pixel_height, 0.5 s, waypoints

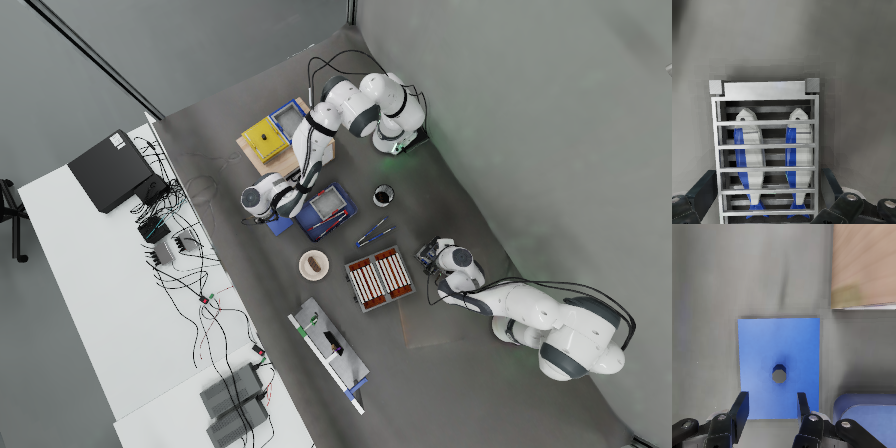R -287 1382 271, 3 100 2, 78 -4 62, 42. L 455 1465 69, 0 100 1, 69 -1 73, 83. Camera 1479, 0 99 17, 100 0 0

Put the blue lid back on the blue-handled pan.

R274217075500500500501 L433262015500501501460
